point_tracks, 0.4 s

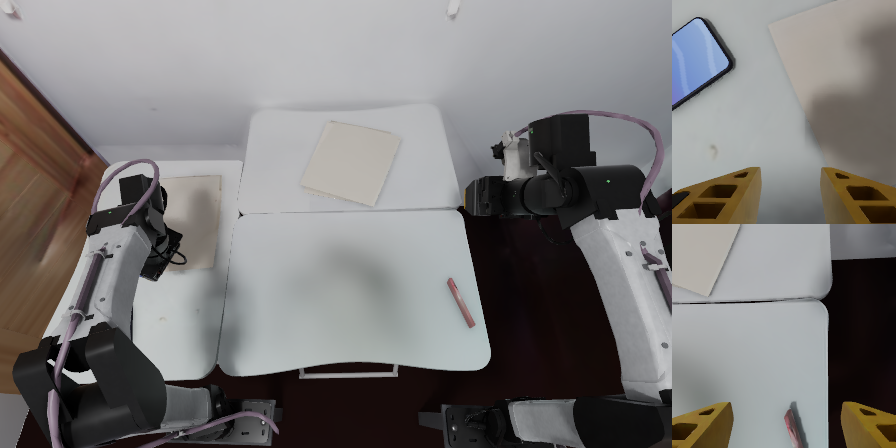R 281 -45 638, -9 -3 100, 100 0 9, 54. L -379 79 731, -39 35 85, 31 -82 48, 30. Camera 802, -1 -47 -88
0: (532.5, 195.9, 0.518)
1: (470.2, 199.0, 0.634)
2: (509.0, 199.4, 0.641)
10: (151.8, 244.6, 0.629)
11: (161.9, 251.3, 0.743)
12: (148.7, 272.0, 0.719)

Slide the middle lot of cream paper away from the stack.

0: (503.3, 179.0, 0.551)
1: (450.9, 182.7, 0.666)
2: (480.0, 184.0, 0.673)
10: (148.7, 239.9, 0.611)
11: (160.7, 244.1, 0.727)
12: (146.3, 265.1, 0.705)
